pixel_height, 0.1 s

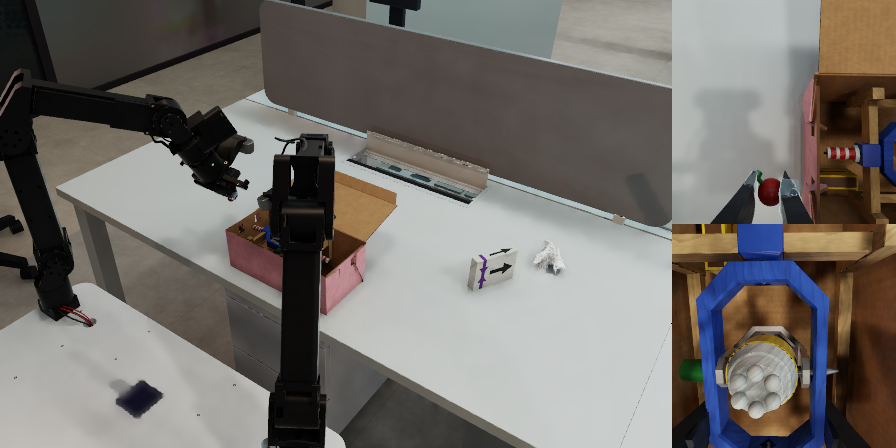R -75 752 999, -23 96 17, 60 0 80, 60. L -223 687 1091, 30 87 40, 80 0 -59, 15. Camera 833, 0 57 82, 100 0 0

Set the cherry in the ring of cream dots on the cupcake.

R298249070500500500488 L230194146500500500494
